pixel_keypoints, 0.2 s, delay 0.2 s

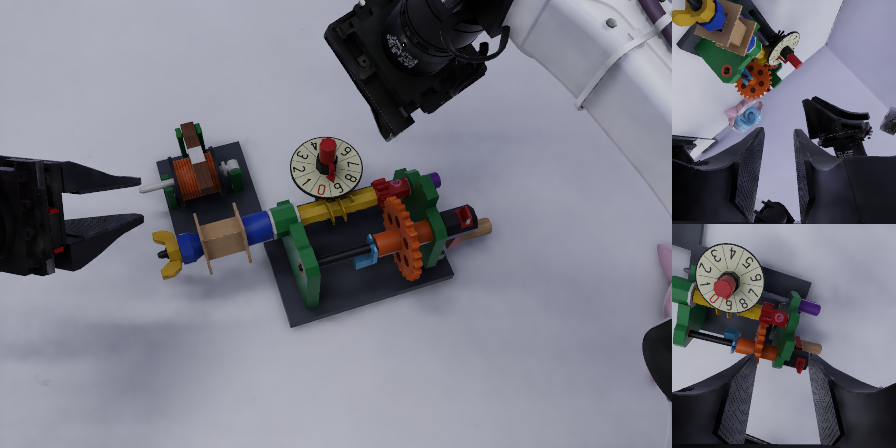R 62 -103 618, -23 11 97, 79 -57 25, 42. L -172 -18 539, 45 -21 87, 0 -97 -24, 23. Camera 706, 5 -47 -88

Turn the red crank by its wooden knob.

R673277570594419531621345553 L151518500282426500287506500
